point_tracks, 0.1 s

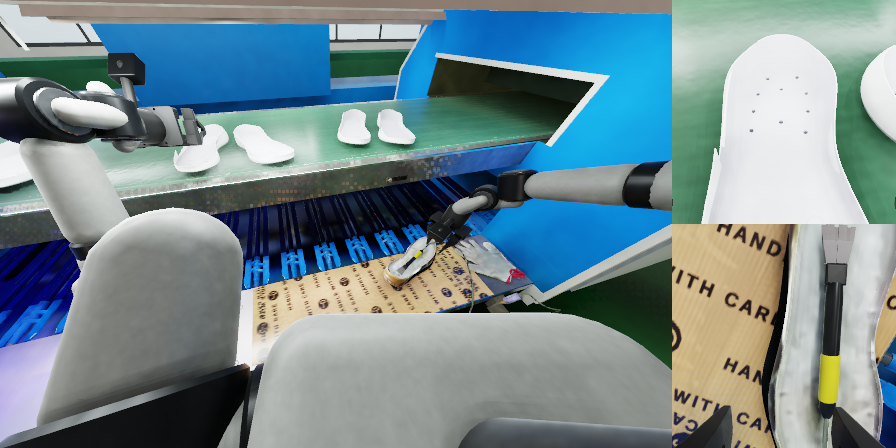R 310 67 586, -19 78 59, -65 -55 52, 40. L -356 -214 433, -9 -38 92, 100 -8 6, 89. Base. Camera 240, 0 -69 -72
0: (457.5, 214.0, 0.515)
1: (444.7, 251.4, 0.570)
2: (426.7, 239.7, 0.601)
10: (134.5, 125.5, 0.322)
11: (206.1, 130.0, 0.437)
12: (156.5, 132.2, 0.430)
base: (0.000, 0.000, 0.000)

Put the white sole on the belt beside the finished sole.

0: (457.5, 214.0, 0.515)
1: (444.6, 251.4, 0.570)
2: (426.7, 239.6, 0.601)
10: (129.7, 128.4, 0.315)
11: (204.6, 131.9, 0.428)
12: (154.4, 133.7, 0.423)
